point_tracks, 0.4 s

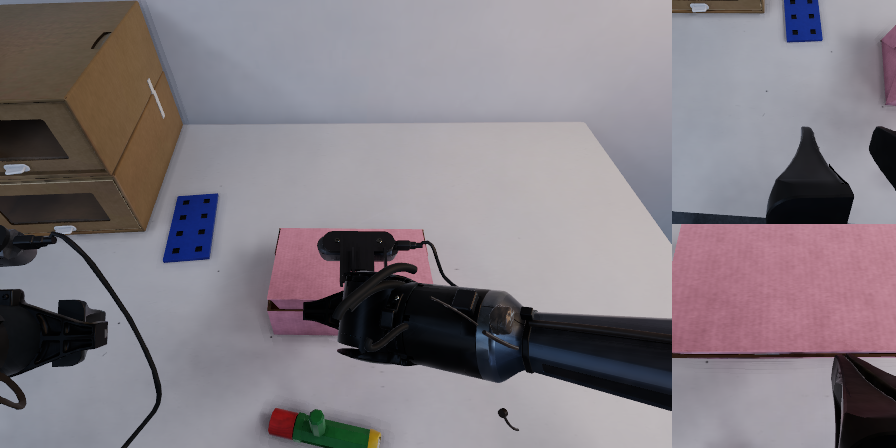R 38 110 525, 2 18 98, 100 -1 -2, 0. L -268 100 401, -2 11 99, 100 -3 2, 45. Camera 575, -1 -65 -76
0: (370.2, 310.8, 0.407)
1: (357.2, 308.3, 0.525)
2: (372.5, 308.2, 0.525)
10: (-42.5, 348.4, 0.282)
11: (101.2, 323.1, 0.402)
12: (34.9, 325.4, 0.400)

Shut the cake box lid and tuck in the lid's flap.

0: (373.5, 278.0, 0.393)
1: (359.1, 282.0, 0.511)
2: (374.8, 282.1, 0.510)
10: (-42.8, 348.5, 0.282)
11: (101.5, 323.2, 0.402)
12: (34.1, 325.5, 0.400)
